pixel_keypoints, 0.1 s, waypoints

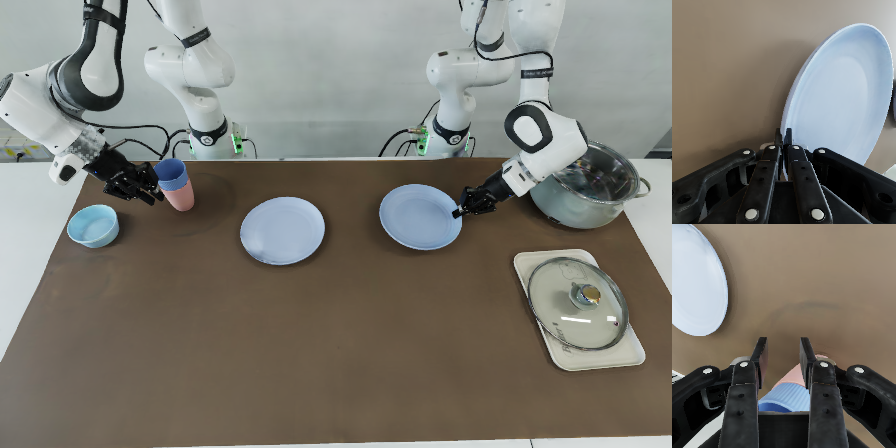R -435 -63 947, 45 50 74, -89 32 32, 28. L 332 -27 1079, -63 50 59, -77 -31 -55, 4. Camera 899, 2 -59 -81

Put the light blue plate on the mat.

R245424504300462506283473507 L657457517618491518621493514
